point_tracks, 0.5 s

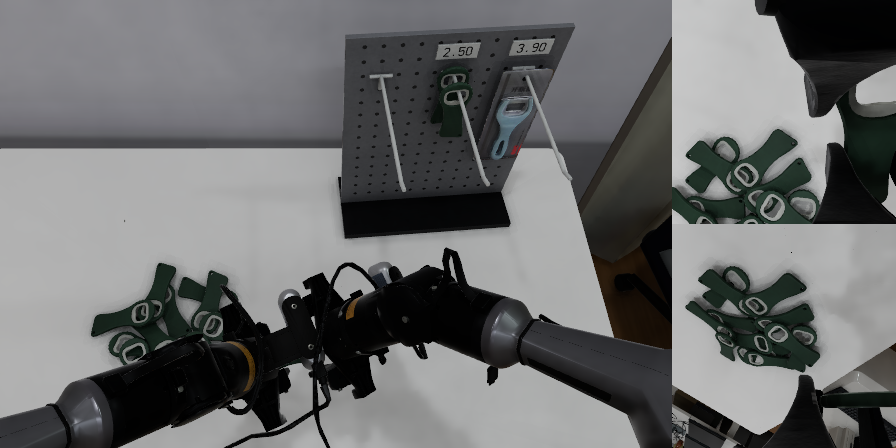R -32 150 681, -51 35 78, 42 90 -13, 58. L -77 169 687, 22 16 96, 40 89 -24, 30. Camera 844, 1 -54 -84
0: (363.4, 325.3, 0.587)
1: (297.0, 316.3, 0.687)
2: (323.1, 375.1, 0.676)
10: (236.4, 368.7, 0.571)
11: (282.2, 378.5, 0.681)
12: (267.2, 340.8, 0.693)

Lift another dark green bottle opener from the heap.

0: (362.4, 324.5, 0.588)
1: (299.4, 324.6, 0.685)
2: (316.8, 363.5, 0.679)
10: (235.6, 369.1, 0.571)
11: (280.3, 376.2, 0.682)
12: (267.6, 344.1, 0.692)
